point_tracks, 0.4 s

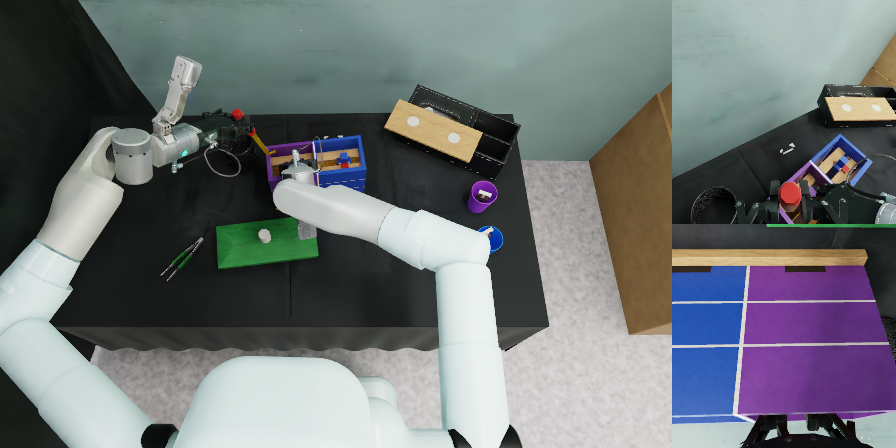R -91 -145 1173, -9 -32 94, -99 13 -6, 16. L -196 -216 1003, 56 -41 72, 82 42 -39, 19. Camera 1177, -1 -37 -93
0: (299.0, 174.6, 1.060)
1: (305.3, 162.5, 1.174)
2: (290.4, 164.3, 1.172)
10: (195.0, 134.7, 0.917)
11: (247.1, 121.4, 0.995)
12: (233.1, 115.0, 1.010)

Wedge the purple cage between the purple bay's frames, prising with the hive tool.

0: (299.0, 174.7, 1.060)
1: (302.0, 162.9, 1.174)
2: (293.7, 163.9, 1.173)
10: (187.1, 98.8, 0.895)
11: (218.9, 87.3, 0.999)
12: (209.8, 87.9, 1.003)
